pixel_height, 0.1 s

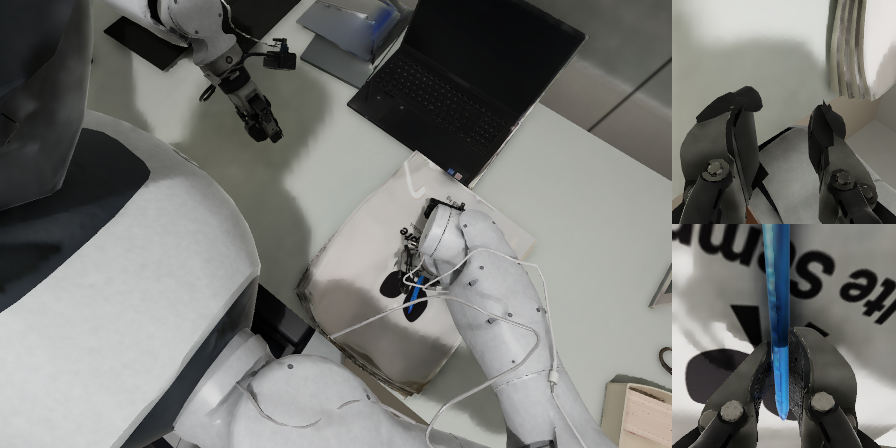R 178 783 147, 0 100 0, 92 0 -38, 9. L -123 679 405, 43 81 -40, 59 -59 -55, 25. Camera 843, 0 95 31, 100 0 0

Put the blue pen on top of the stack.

R422275059500500500536 L271134164500500500501
